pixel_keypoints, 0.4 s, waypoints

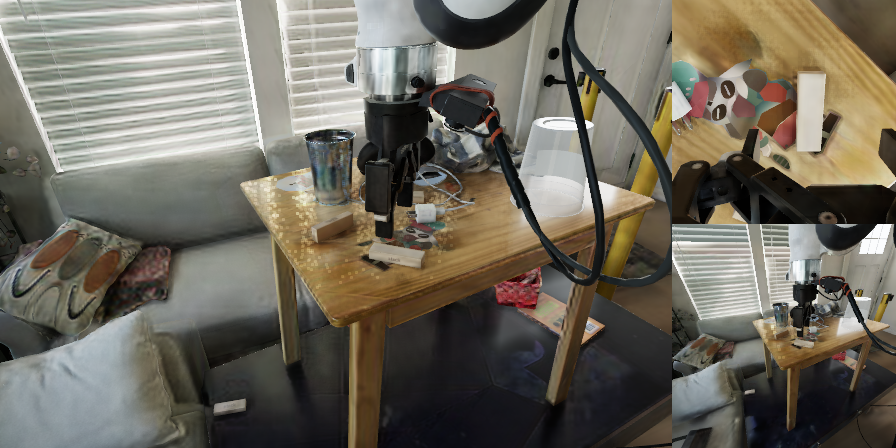R 80 -4 516, 7 88 48, -41 46 -79, 87. Camera 310, -7 -88 -48

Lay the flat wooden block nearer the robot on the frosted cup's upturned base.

R560418547567521510553557577
